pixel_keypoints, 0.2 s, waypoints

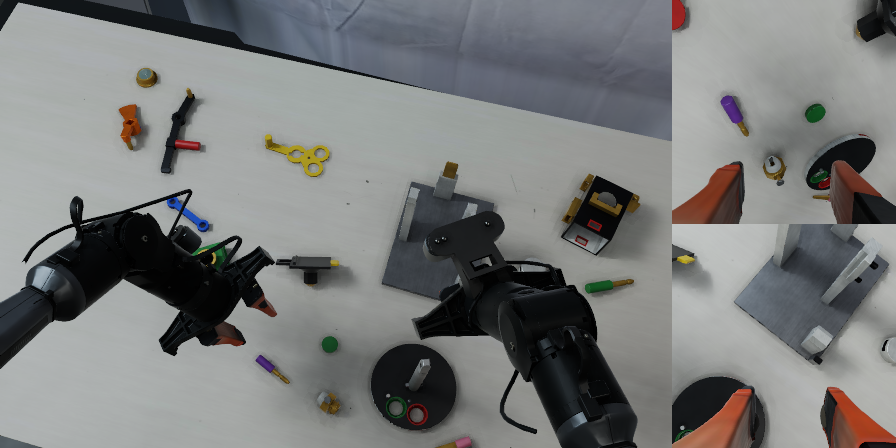R 154 81 746, -8 -1 100, 94 -33 8, 37. L -107 121 807, 48 45 76, 73 -68 -7, 46. Camera 895, 0 -42 -91

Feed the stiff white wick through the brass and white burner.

R674627494611612495662588495 L375608521451648512417703501
